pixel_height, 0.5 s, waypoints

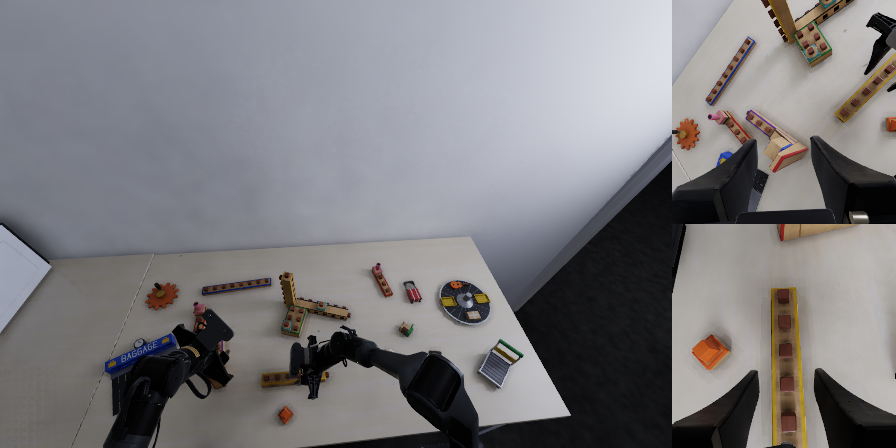R -88 909 261, -58 81 -7, -7 3 100, 47. L -268 700 259, 5 85 53, 76 31 -57, 47. Camera 971, 2 72 69, 100 -2 0

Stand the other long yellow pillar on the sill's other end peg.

R292374062502498504500 L217346271500500500501
